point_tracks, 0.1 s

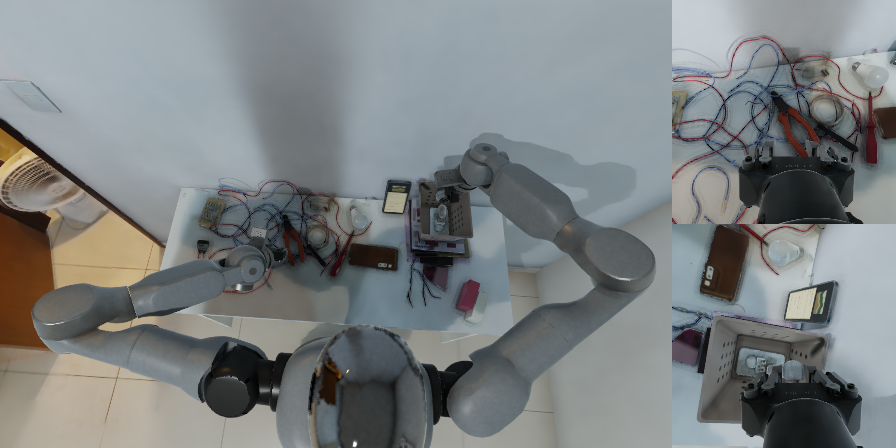R 330 -90 1177, -7 16 98, -13 -98 15, 32. L -186 75 1184, 12 -9 99, 97 22 -9, 47. Camera 1255, 0 -37 -93
0: (453.8, 186.0, 1.059)
1: (440.7, 203.7, 1.173)
2: (437.9, 188.1, 1.181)
10: (266.7, 253.7, 1.065)
11: (288.1, 249.6, 1.181)
12: (268.1, 244.9, 1.187)

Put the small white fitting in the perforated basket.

0: (452.5, 191.2, 1.095)
1: (439.7, 205.4, 1.211)
2: (438.0, 194.8, 1.216)
10: (266.7, 253.8, 1.065)
11: (288.2, 249.7, 1.181)
12: (268.0, 244.9, 1.187)
